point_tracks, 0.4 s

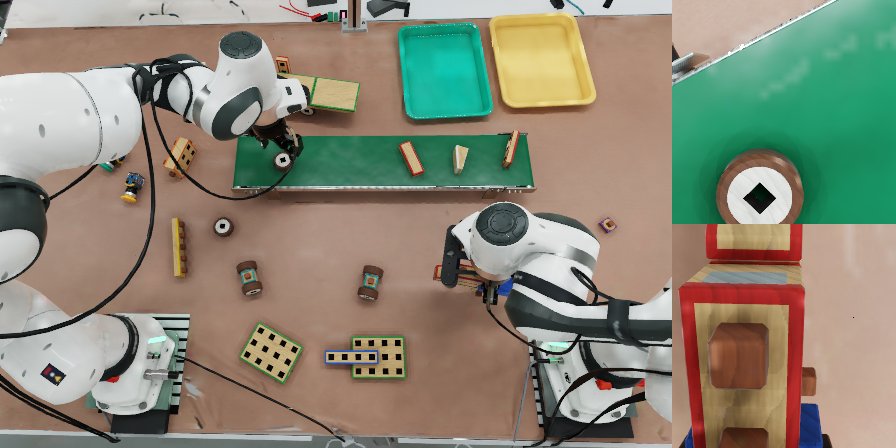R 342 125 885, 28 36 89, 21 -93 31, 53. L -141 -181 984, 5 32 95, 89 42 -18, 74. Camera 1024, -4 -31 -95
0: (494.0, 266.0, 0.778)
1: (488.6, 296.3, 0.874)
2: (491.6, 264.5, 0.896)
10: (269.0, 123.7, 0.870)
11: (295.6, 158.1, 0.975)
12: (262.7, 143.6, 0.992)

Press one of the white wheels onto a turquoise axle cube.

0: (492.7, 265.3, 0.780)
1: (488.6, 286.7, 0.882)
2: (489.9, 272.6, 0.892)
10: (271.3, 123.8, 0.876)
11: (296.8, 158.0, 0.982)
12: (263.8, 143.3, 0.998)
